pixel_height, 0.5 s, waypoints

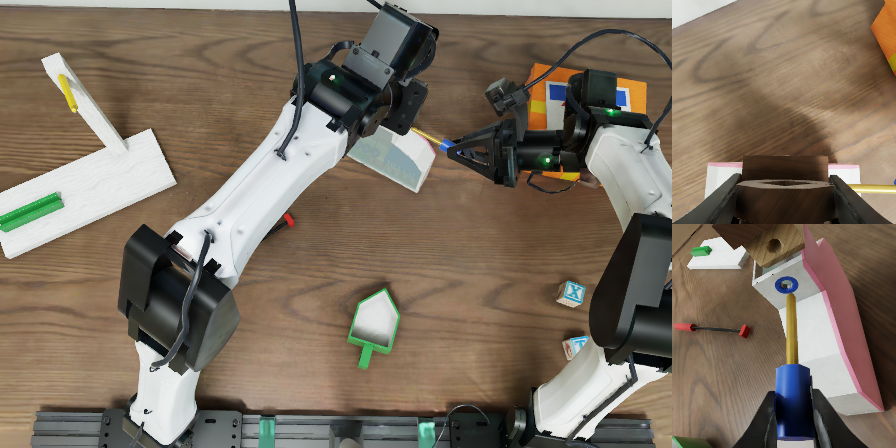R 190 734 370, -87 44 22, 44 50 74, 16. L 94 668 424, 32 77 55, 86 0 -50, 40. Camera 892, 2 95 33, 100 -2 0

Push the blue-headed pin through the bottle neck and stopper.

R457150158500500500484 L396087237500500500460
